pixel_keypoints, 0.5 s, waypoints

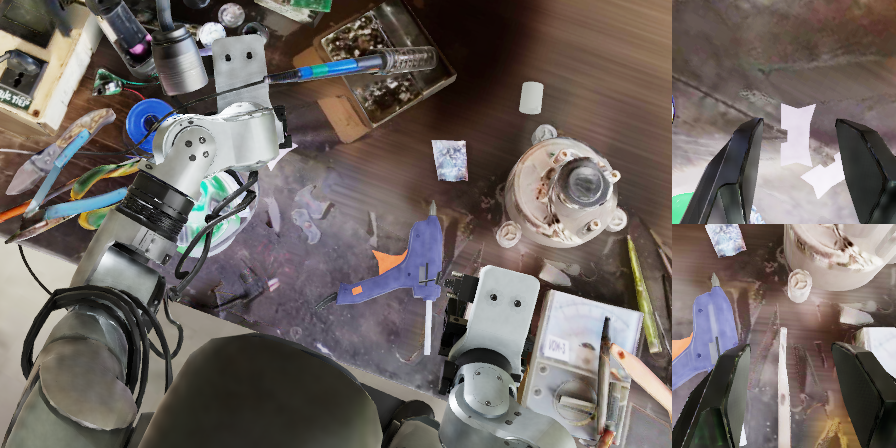R 145 71 928, 18 -52 84, 96 27 -4, 44. L -88 -104 1029, -4 -17 98, 99 -12 2, 41. Camera 1017, 0 -15 -99

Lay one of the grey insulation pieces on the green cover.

R645735500616598500685626500 L412369507448351506387361506
